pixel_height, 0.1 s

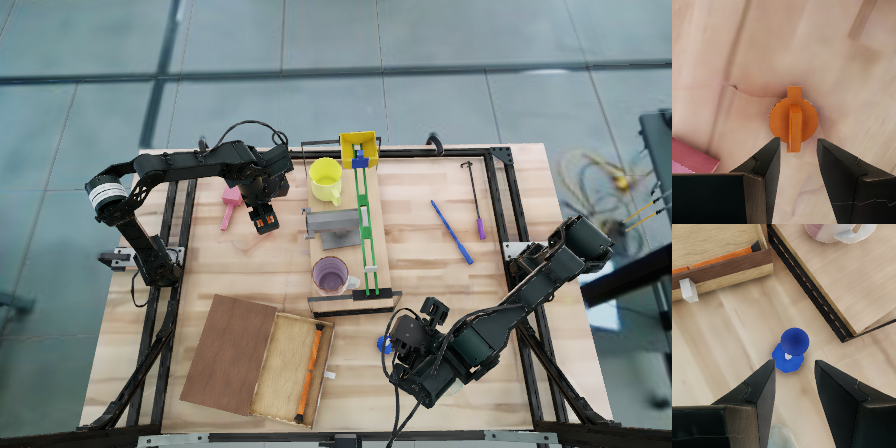R 123 892 122, -44 86 24, 48 0 88, 25. L -212 959 457, 0 100 0, 37 0 -93, 24. Camera 1036, -2 92 40, 100 2 0

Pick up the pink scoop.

R402341144500500500501 L253210075499476500501
